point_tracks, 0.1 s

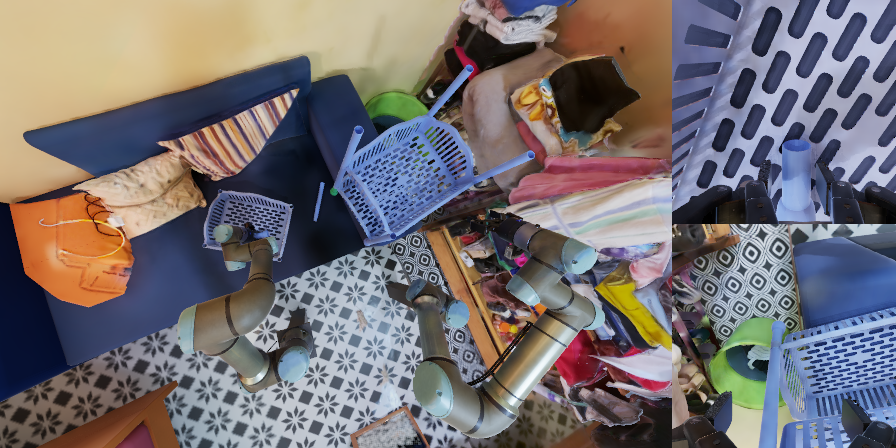R 510 -29 835, -22 -36 91, -97 22 -14, 88. L -424 66 1265, 13 8 99, -26 -96 11, 39. Camera 1334, 12 -14 -98
0: (508.8, 228.5, 0.726)
1: (492.1, 212.6, 0.842)
2: (465.6, 219.0, 0.827)
10: (246.1, 235.5, 1.146)
11: (256.3, 230.9, 1.268)
12: (258.7, 241.5, 1.262)

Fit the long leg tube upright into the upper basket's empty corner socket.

10: (244.1, 235.0, 1.114)
11: (254.4, 230.2, 1.235)
12: (257.3, 241.0, 1.229)
